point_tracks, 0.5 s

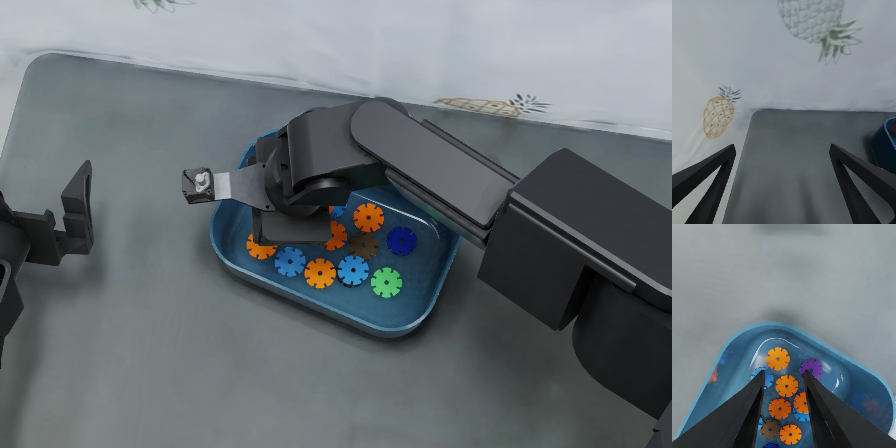R -70 -3 1038, -35 33 88, -10 -94 31, 40. L -289 -55 991, 16 -75 65, 99 13 -8, 99. Camera 1030, 0 -33 -94
0: (304.7, 176.5, 0.933)
1: (269.0, 249.0, 1.029)
2: (264.3, 192.8, 1.047)
10: (-12.9, 262.9, 0.913)
11: (94.1, 174.3, 0.986)
12: (-25.8, 158.3, 0.996)

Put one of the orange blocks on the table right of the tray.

0: (302.3, 184.6, 0.938)
1: (267.6, 258.0, 1.033)
2: (262.0, 201.7, 1.052)
10: (-12.7, 262.9, 0.913)
11: (94.3, 174.3, 0.986)
12: (-25.7, 158.2, 0.996)
